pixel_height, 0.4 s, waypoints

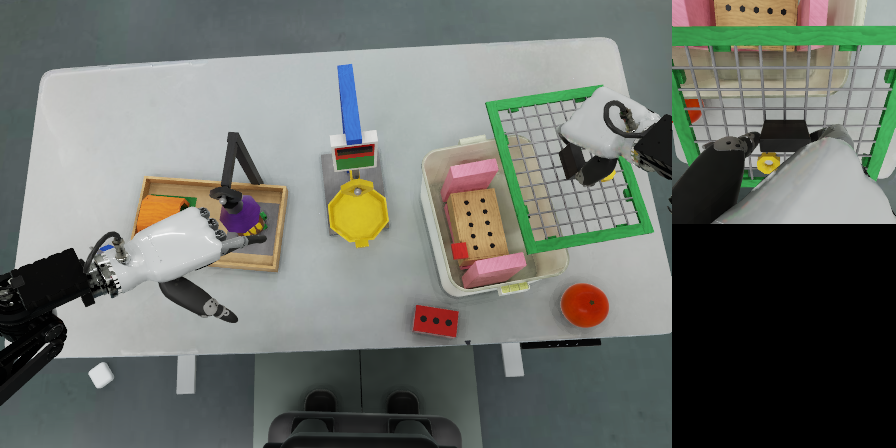R 319 724 315, 4 100 5, -17 -4 98, 45, tips 34 92 227, 44 156 226, 11 109 168, -6 123 161, -22 138 155. L -178 710 145, 57 81 -13, 36 -10 93, 91, tips -66 62 229, -74 177 214, -16 105 170, 1 120 164, 17 134 159. Camera 869, -5 96 29, 100 5 0

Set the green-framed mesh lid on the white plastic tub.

R516176148500498497483t500500500i500500500l500500500 L235275159500500500503i500500500m500500500
